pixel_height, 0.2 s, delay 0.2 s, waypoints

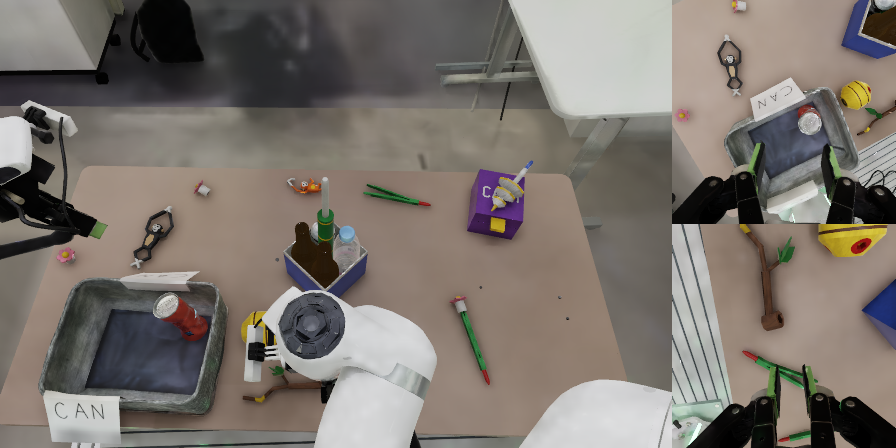R -6 808 217, 4 99 16, -8 -15 98, 25. L -364 603 362, 28 94 20, 86 -15 -49, 55. Camera 952, 0 86 51, 100 0 0

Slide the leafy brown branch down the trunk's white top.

R313376109506504494499 L084224350500500500499
